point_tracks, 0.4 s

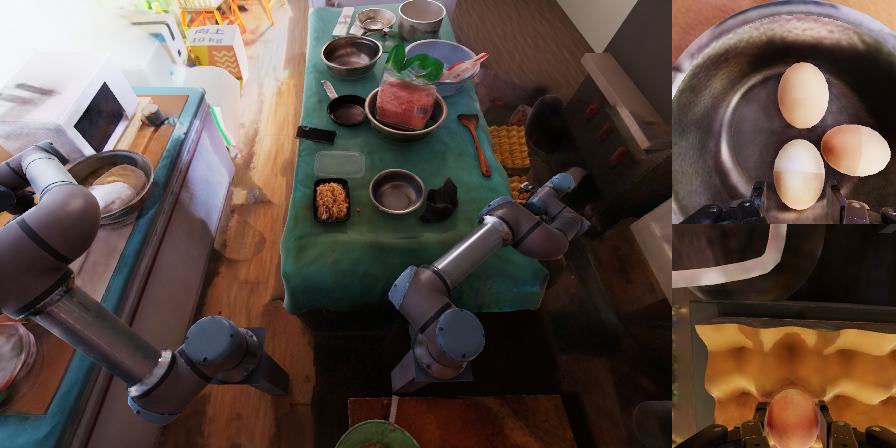R 908 -59 1594, 1 34 94, -100 4 0, 42. L -935 3 1080, 2 53 85, -72 -58 38, 52. Camera 1405, -2 -53 -85
0: (537.3, 201.7, 1.481)
1: (529.9, 211.5, 1.594)
2: (517.0, 212.1, 1.594)
10: (20.3, 203.9, 0.978)
11: (46.7, 218.7, 1.094)
12: (55.2, 231.6, 1.066)

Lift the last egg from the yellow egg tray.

0: (537.3, 201.8, 1.481)
1: (528.1, 211.6, 1.594)
2: (518.8, 212.0, 1.594)
10: (20.5, 204.0, 0.979)
11: (46.9, 218.8, 1.094)
12: (55.5, 231.8, 1.067)
